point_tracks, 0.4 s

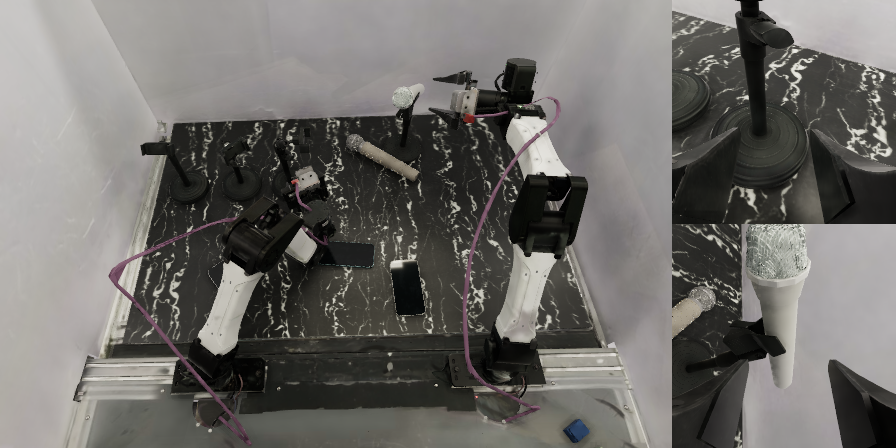R 238 -307 975, -93 -21 31, 6 -90 -43, 66. L -100 -115 1098, -40 -82 41, 91 -40 9, 56. Camera 962, -2 -51 -86
0: (488.2, 101.4, 0.938)
1: (432.9, 113.9, 0.994)
2: (438.8, 76.5, 0.957)
10: (315.8, 217.5, 1.049)
11: (311.9, 175.8, 1.102)
12: (286.0, 186.7, 1.095)

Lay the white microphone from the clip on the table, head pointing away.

0: (488.1, 101.5, 0.936)
1: (432.7, 114.0, 0.992)
2: (438.7, 76.4, 0.955)
10: (330.7, 216.2, 1.051)
11: (333.3, 173.1, 1.101)
12: (302.8, 182.1, 1.096)
